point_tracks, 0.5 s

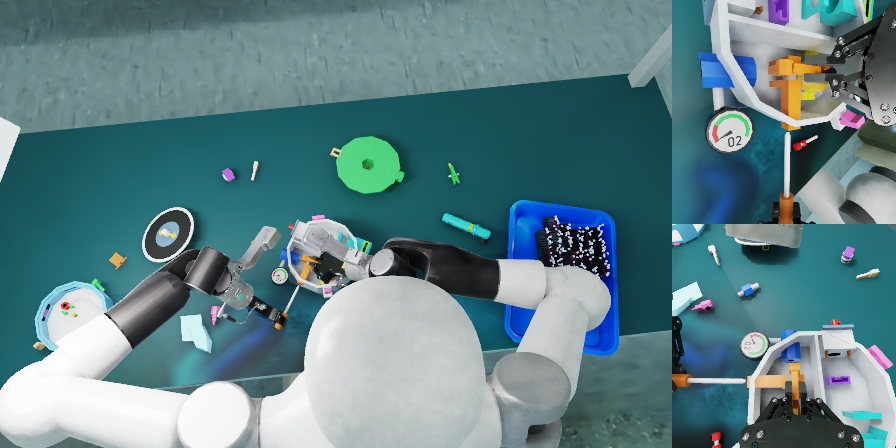R -47 90 1190, -64 -2 77, 42 -85 32, 7. L -131 220 1157, 47 50 73, 78 15 -60, 15. Camera 1260, -1 -36 -93
0: (349.5, 266.7, 1.097)
1: (313.4, 267.4, 1.185)
2: (318.4, 257.2, 1.194)
10: (247.4, 300.0, 1.069)
11: (284.3, 322.4, 1.147)
12: (273.4, 318.4, 1.167)

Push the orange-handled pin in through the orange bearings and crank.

0: (349.8, 265.3, 1.088)
1: (314.1, 264.7, 1.177)
2: (317.7, 257.2, 1.183)
10: (247.4, 300.0, 1.069)
11: (281.9, 321.5, 1.151)
12: (275.6, 319.2, 1.163)
